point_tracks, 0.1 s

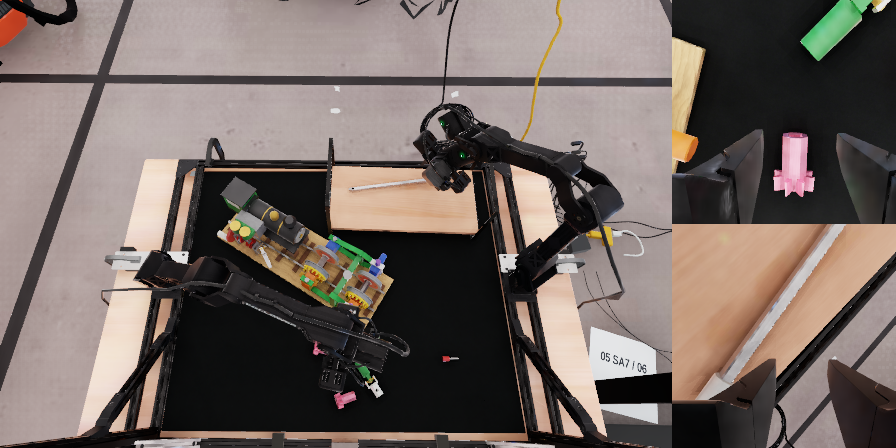R 248 -151 1099, -36 12 92, -68 -71 -18, 27. L 12 291 931, 8 43 90, -23 89 -40, 38. Camera 1043, -1 -41 -91
0: (455.1, 156.5, 0.988)
1: (432.5, 174.8, 1.103)
2: (421.5, 162.1, 1.095)
10: (337.4, 341.9, 0.823)
11: (338.4, 363.3, 0.920)
12: (343.9, 337.8, 0.943)

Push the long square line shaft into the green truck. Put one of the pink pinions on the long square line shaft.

0: (449.7, 160.6, 0.988)
1: (429.2, 178.4, 1.104)
2: (419.0, 164.9, 1.099)
10: (337.4, 341.9, 0.823)
11: (338.3, 363.3, 0.920)
12: (343.9, 337.7, 0.943)
